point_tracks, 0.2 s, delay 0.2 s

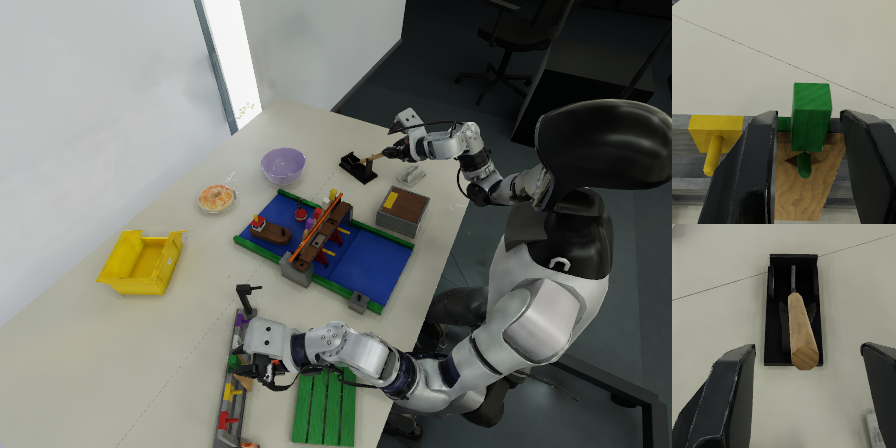R 143 -195 879, -56 -15 82, 75 -51 42, 42. L -159 224 553, -93 25 28, -2 -77 64, 24. Camera 701, 0 -64 -77
0: (426.7, 147.3, 0.781)
1: (382.6, 154.1, 0.866)
2: (399.0, 144.0, 0.892)
10: (304.7, 350.4, 0.520)
11: (240.7, 347.8, 0.567)
12: (236.2, 375.7, 0.539)

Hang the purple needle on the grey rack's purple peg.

0: (426.7, 147.3, 0.781)
1: (382.7, 154.1, 0.867)
2: (398.9, 144.0, 0.892)
10: (305.3, 349.4, 0.518)
11: (241.1, 346.1, 0.566)
12: (236.3, 375.9, 0.536)
